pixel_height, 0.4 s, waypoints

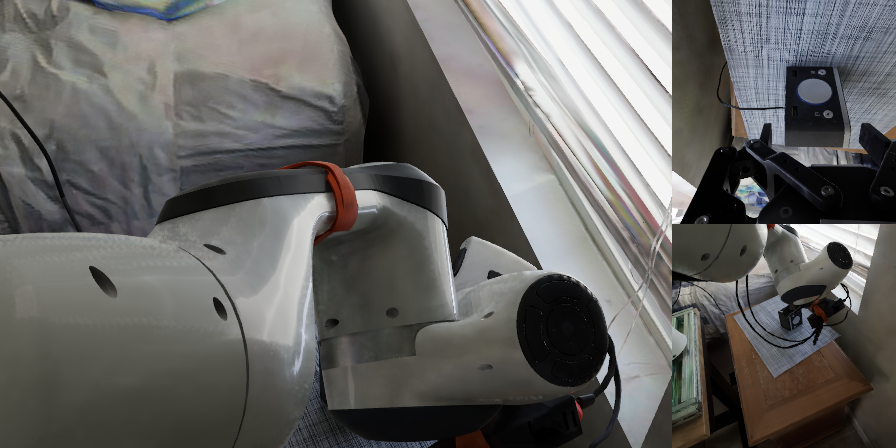R 58 681 525, -25 80 54, -90 2 -44, 87. Camera 788, 0 69 73, 100 0 0

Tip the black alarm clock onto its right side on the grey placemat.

R398327184497499501500
